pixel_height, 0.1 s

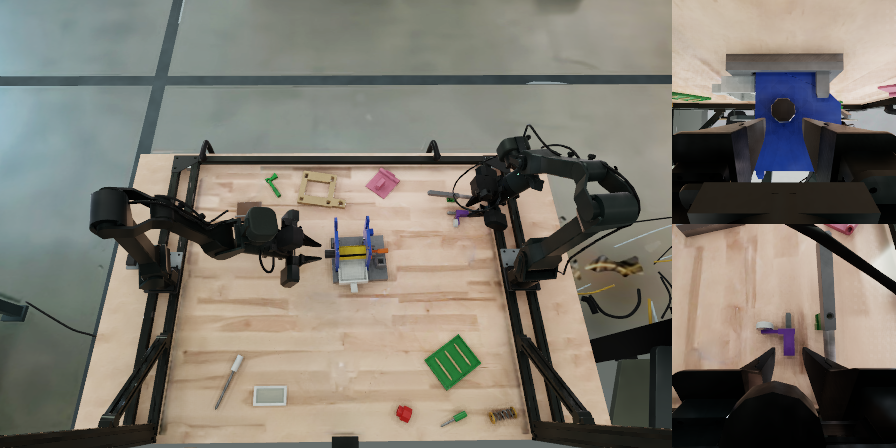R 384 995 503, -50 86 -7, 4 10 99, 31. L -41 950 359, 89 46 4, -4 0 100, 31. Camera 1027, 1 91 42, 100 -1 0

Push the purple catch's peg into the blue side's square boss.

R469210028500500500501 L317252077500500500501
